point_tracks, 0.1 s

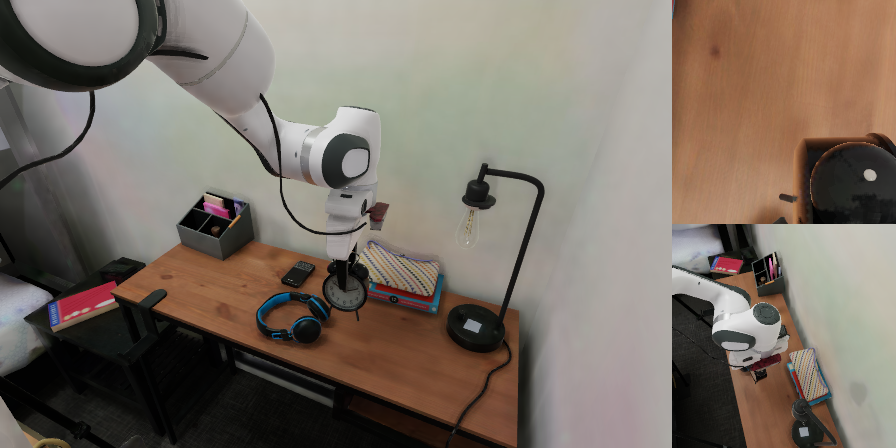R 22 111 762, -5 93 36, -26 34 -90, 49. Camera 643, -1 -86 -51
0: (350.0, 223.9, 0.718)
1: (350.1, 270.0, 0.793)
2: (342.6, 285.6, 0.731)

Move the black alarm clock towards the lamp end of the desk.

0: (360.4, 242.6, 0.704)
1: (358.0, 291.9, 0.762)
2: (355.6, 298.6, 0.740)
